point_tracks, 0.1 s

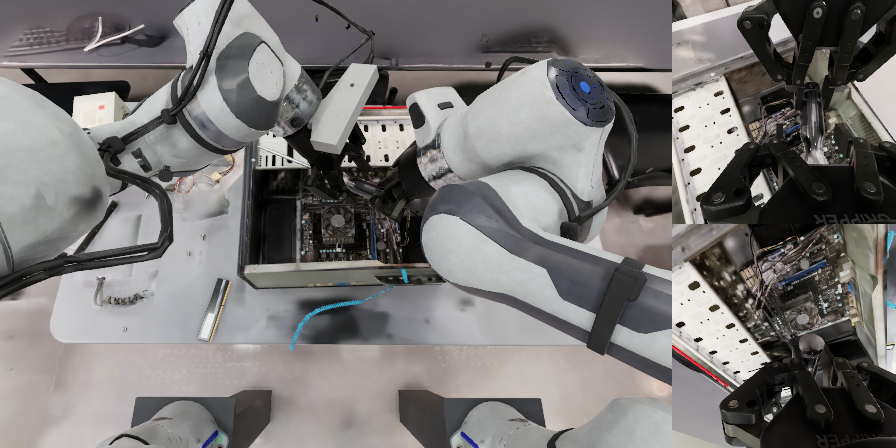R 76 -52 602, -36 16 92, -40 86 -31, 27. L 39 -70 612, 56 50 67, -40 86 -31, 61. Camera 797, 1 -33 -94
0: (422.4, 172.8, 0.492)
1: (386.1, 181.9, 0.609)
2: (376.0, 205.3, 0.595)
10: (317.3, 137.1, 0.532)
11: (349.7, 202.9, 0.600)
12: (367.4, 164.0, 0.625)

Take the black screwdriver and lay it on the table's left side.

0: (422.4, 172.6, 0.492)
1: (383.2, 188.5, 0.605)
2: (378.9, 198.4, 0.599)
10: (317.2, 137.1, 0.532)
11: (354.1, 192.8, 0.606)
12: (362.9, 173.5, 0.618)
